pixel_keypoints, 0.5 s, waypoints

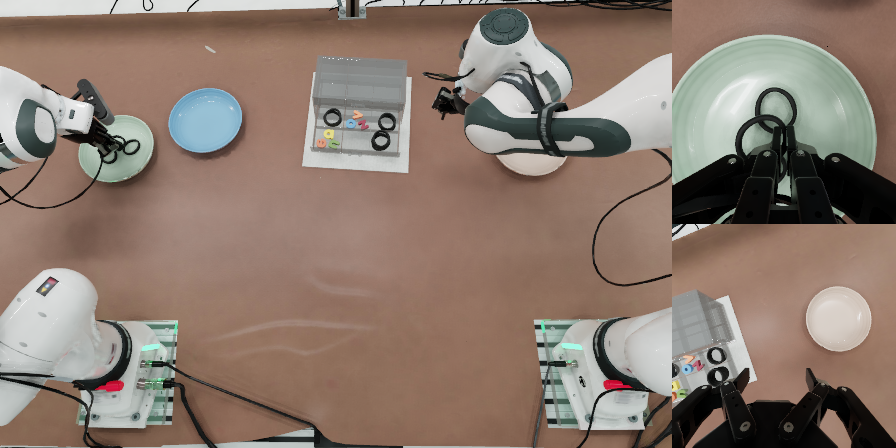R 289 -229 995, 11 17 98, 90 39 -17, 88. L -569 -204 1138, 23 17 96, 57 77 -28, 7. Camera 1046, -3 -32 -95

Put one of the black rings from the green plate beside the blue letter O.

R636315500602337501649364499 L327351451359381458353374456
